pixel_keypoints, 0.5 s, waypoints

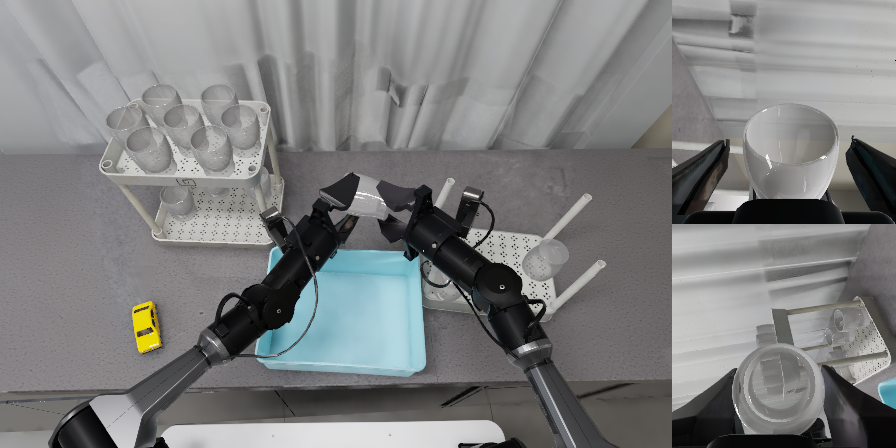R 79 -38 673, -64 -56 53, 2 67 74, 60. L 30 -44 682, 57 -72 39, -7 -52 -85, 93. Camera 852, 0 -52 -85

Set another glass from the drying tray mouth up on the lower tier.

R601527500549443506546487495 L475533498514432518516473480
